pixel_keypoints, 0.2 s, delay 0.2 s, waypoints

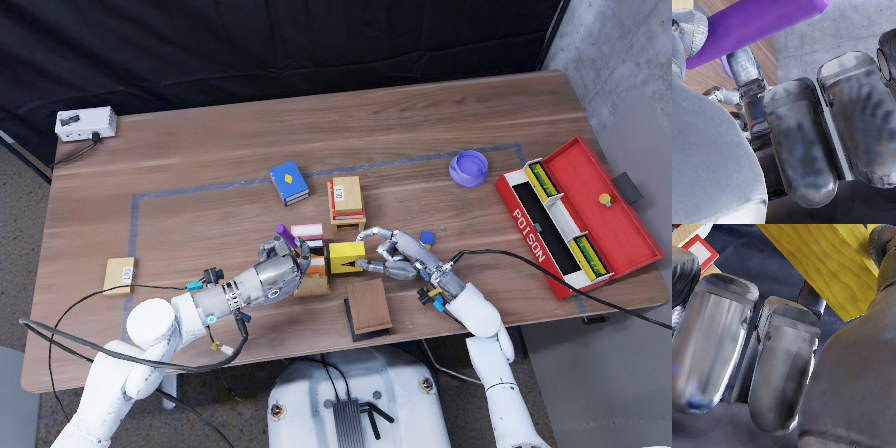R 50 62 977, -98 15 14, 8 90 -44, 28, tips -52 -147 238, -49 -184 239, -25 -147 137, -3 -149 134, 15 -155 126. L -90 35 883, 8 -76 65, 93 -19 -33, 13, tips -66 156 224, -70 181 226, -35 153 129, -16 156 127, 5 164 120. Camera 1038, 0 -44 -90

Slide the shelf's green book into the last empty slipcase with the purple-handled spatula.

R579530501523537494524550506t500500500i500501500 L453605500467525502458527497t499499501i500499500
